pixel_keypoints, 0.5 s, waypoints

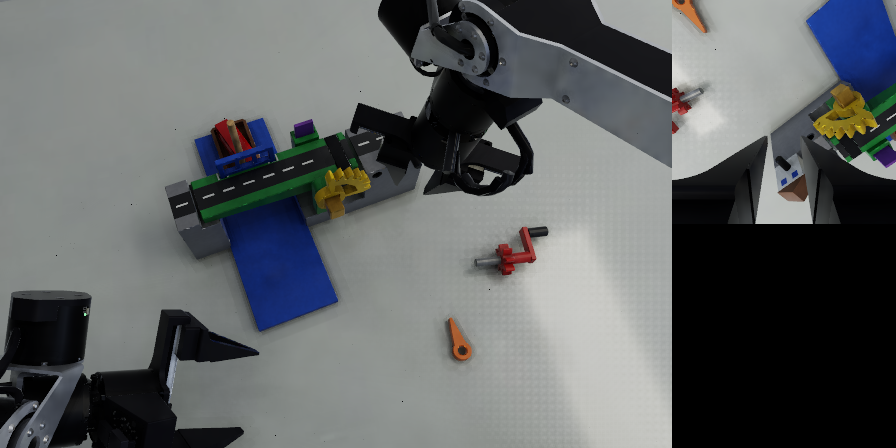R 84 -45 564, -14 36 92, -95 -31 -2, 30. L -97 169 524, 78 11 61, 20 -98 -9, 82. Camera 636, 0 -42 -91

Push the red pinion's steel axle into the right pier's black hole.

R668430510642469524601485512 L280769500413675500395825500
